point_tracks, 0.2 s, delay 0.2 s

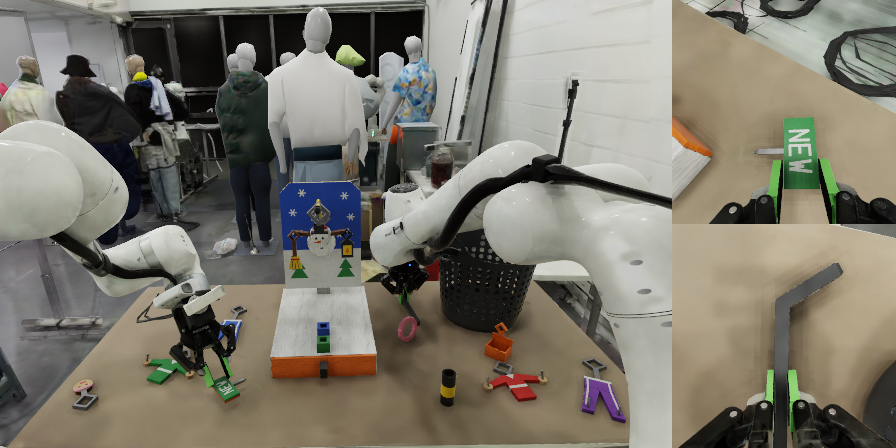R 186 203 1134, 6 83 55, 99 -13 9, 13. L -238 307 833, 47 83 -29, -76 22 -61, 31. Camera 611, -2 -94 -34
0: (404.7, 263.9, 1.068)
1: (397.7, 298.7, 1.132)
2: (409.2, 296.9, 1.135)
10: (196.5, 322.4, 0.868)
11: (206.6, 381.6, 0.817)
12: (230.1, 370.4, 0.848)

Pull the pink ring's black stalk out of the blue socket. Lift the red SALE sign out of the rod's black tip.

0: (404.5, 266.8, 1.069)
1: (399.6, 301.0, 1.134)
2: (406.7, 299.9, 1.136)
10: (198.2, 332.5, 0.877)
11: (216.2, 387.8, 0.837)
12: (225.3, 383.2, 0.849)
